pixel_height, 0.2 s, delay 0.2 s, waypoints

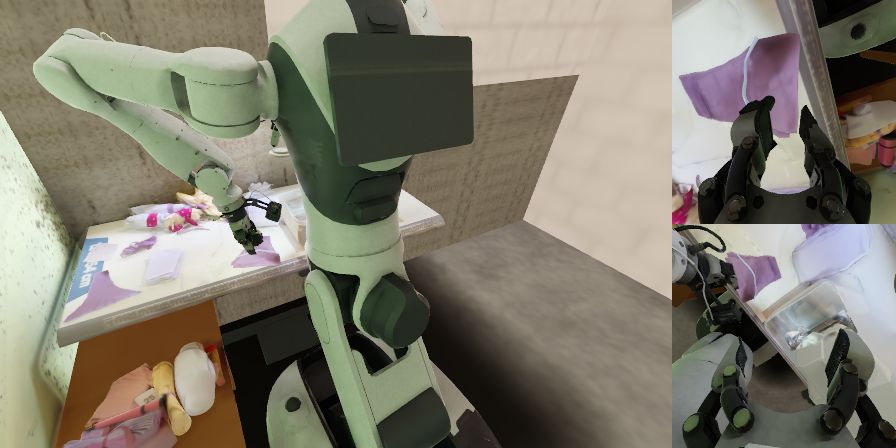R -170 302 916, -30 96 -1, 14 5 99, 90. L -246 569 741, 24 97 3, 10 0 -100, 24. Camera 629, 0 55 84, 100 0 0

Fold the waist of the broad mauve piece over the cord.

R279140327500500499501 L253255040500500500499
